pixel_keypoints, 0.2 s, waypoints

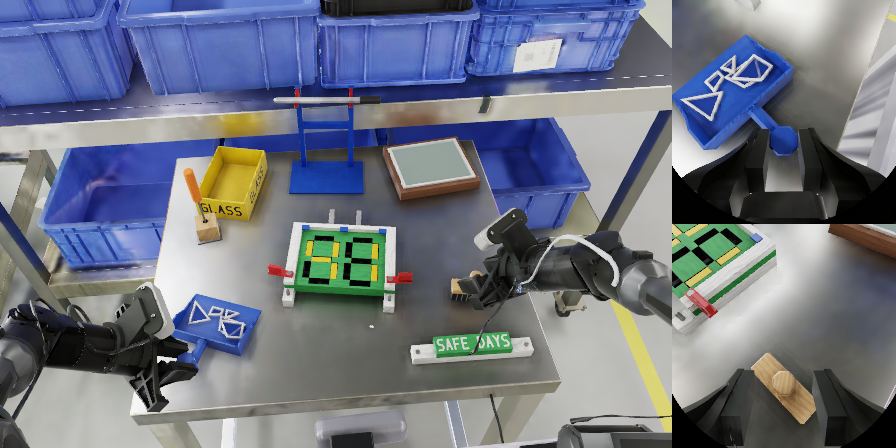R 219 79 834, -41 13 90, 76 -49 41, 44. L -215 196 770, 53 31 79, 48 66 -58, 24. Camera 736, -2 -67 -75

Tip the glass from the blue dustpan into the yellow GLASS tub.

R697569500626594499655558502 L279689499353713509349696491
